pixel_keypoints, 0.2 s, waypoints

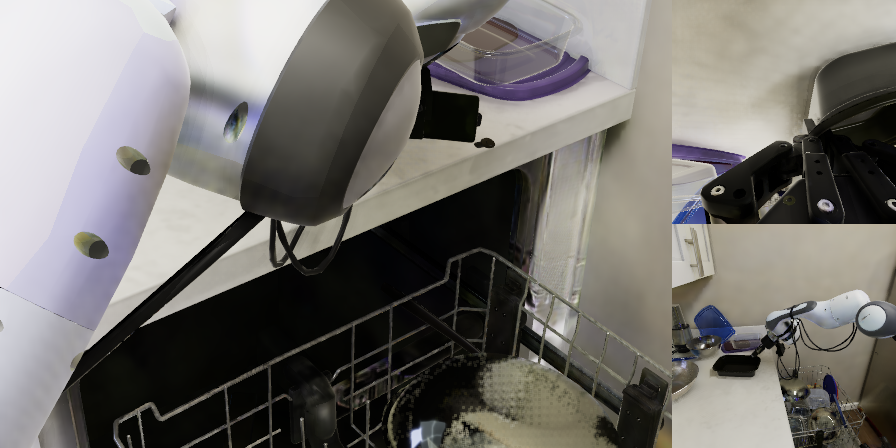R -9 -140 1117, -37 19 91, -93 0 -38, 6. Camera 568, 0 -82 -57

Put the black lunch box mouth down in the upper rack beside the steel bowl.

R539237502502300501484299503
